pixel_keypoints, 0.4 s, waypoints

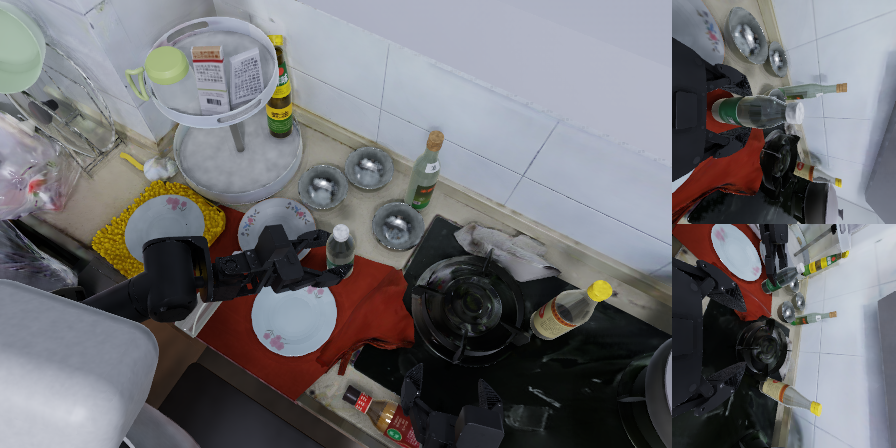R 188 239 790, 19 -48 86, 97 24 -8, 92. L 15 59 968, 83 -15 54, 40 82 -40, 55. Camera 974, 0 -43 -90

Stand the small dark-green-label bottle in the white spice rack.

L454556483511550493504528476
